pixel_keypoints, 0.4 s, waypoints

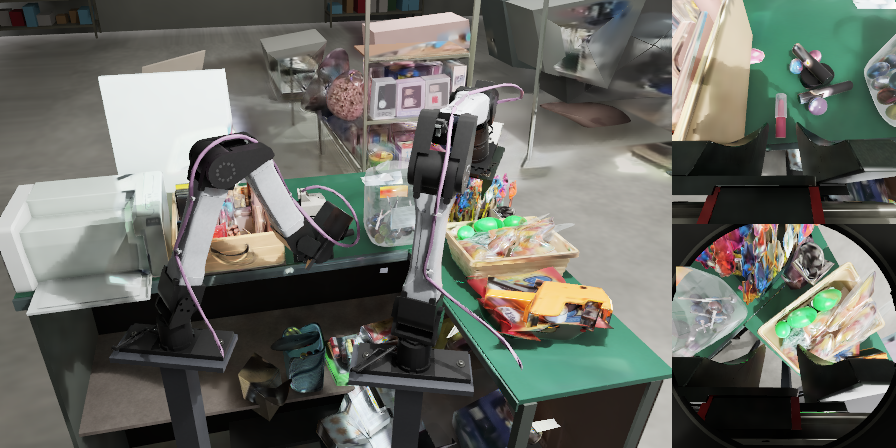R 309 -77 1290, 22 54 81, 89 23 -40, 51. L -65 61 1393, -16 -16 97, 98 -9 15, 44. Camera 771, 0 -87 -50

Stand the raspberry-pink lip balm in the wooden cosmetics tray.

R633400500618445501651455499 L480555500487537500459541499
